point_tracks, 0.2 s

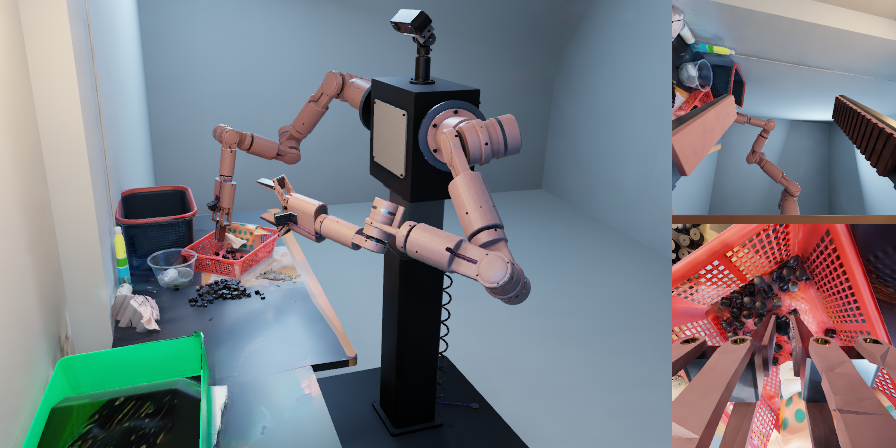R -381 41 2071, -14 96 24, -61 -28 74, 13. L -170 -59 1439, -74 -31 60, -3 -87 -49, 80. Base. Camera 852, 0 -94 -34
0: (223.6, 201.2, 2.042)
1: (222.3, 238.0, 2.059)
2: (217.6, 235.1, 2.083)
10: (298.6, 213.9, 1.367)
11: (259.5, 178.3, 1.414)
12: (263.4, 217.5, 1.463)
base: (0.000, 0.000, 0.000)

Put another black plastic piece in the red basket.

0: (223.3, 204.8, 2.045)
1: (221.6, 241.3, 2.064)
2: (217.8, 238.9, 2.084)
10: (298.6, 213.9, 1.367)
11: (259.5, 178.1, 1.414)
12: (263.4, 217.7, 1.463)
